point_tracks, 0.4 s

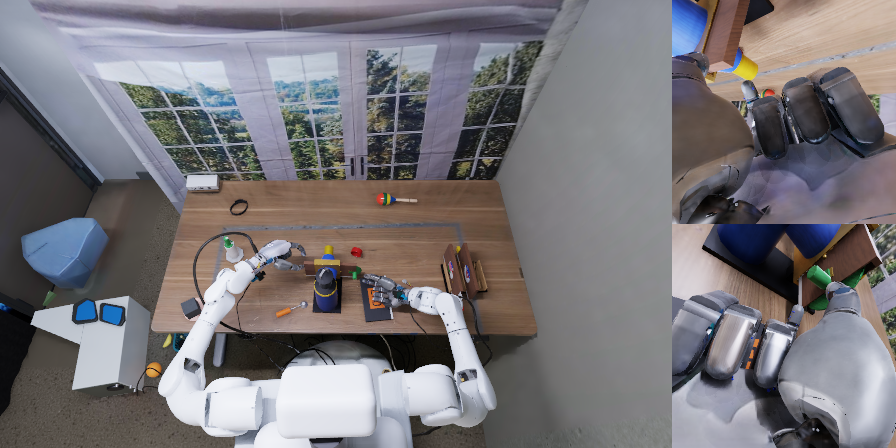R 112 210 1456, -95 -29 9, 8 -52 -85, 33, tips -46 -147 227, -42 -188 226, -17 -149 123, 4 -150 118, 19 -160 112. L -127 137 1428, 59 45 67, 6 -85 52, 38, tips -71 136 224, -70 184 225, -35 144 125, -13 145 122, 3 153 113. Camera 1442, -2 -53 -85
0: (395.8, 289.0, 1.445)
1: (364.4, 282.0, 1.479)
2: (366.3, 276.4, 1.434)
3: (-0.046, -0.147, 0.227)
4: (-0.042, -0.188, 0.226)
5: (-0.017, -0.149, 0.123)
6: (0.004, -0.150, 0.118)
7: (0.019, -0.160, 0.112)
10: (279.9, 247.6, 1.347)
11: (302.8, 253.9, 1.443)
12: (301.2, 267.9, 1.413)
13: (-0.071, 0.136, 0.224)
14: (-0.070, 0.184, 0.225)
15: (-0.035, 0.144, 0.125)
16: (-0.013, 0.145, 0.122)
17: (0.003, 0.153, 0.113)

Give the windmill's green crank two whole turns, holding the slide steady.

0: (389.0, 287.5, 1.449)
1: (357.8, 280.7, 1.483)
2: (359.6, 274.9, 1.436)
10: (285.0, 251.2, 1.366)
11: (307.3, 256.9, 1.462)
12: (305.7, 271.3, 1.431)
14: (-0.070, 0.183, 0.225)
